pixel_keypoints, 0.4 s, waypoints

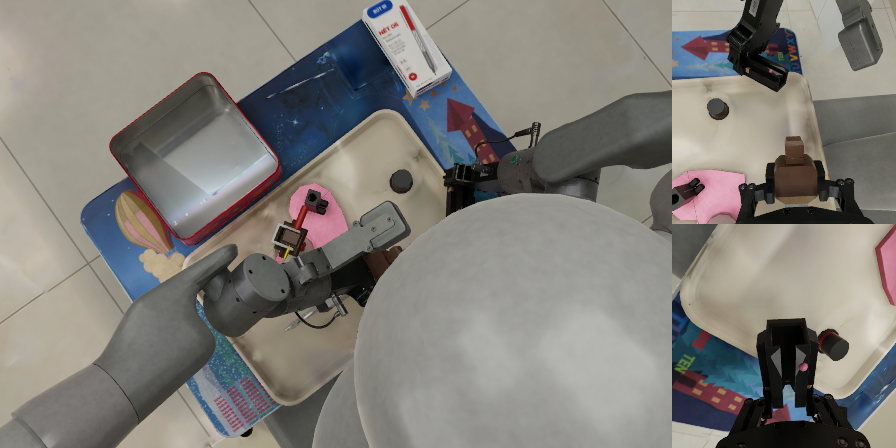R 182 -60 1203, -36 4 93, -91 -20 -35, 27. L 54 54 1089, 60 -10 80, 50 82 -27, 36. Camera 1241, 0 -16 -99

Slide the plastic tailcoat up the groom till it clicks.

R667434495610462481595443481 L454566427550567399538516397
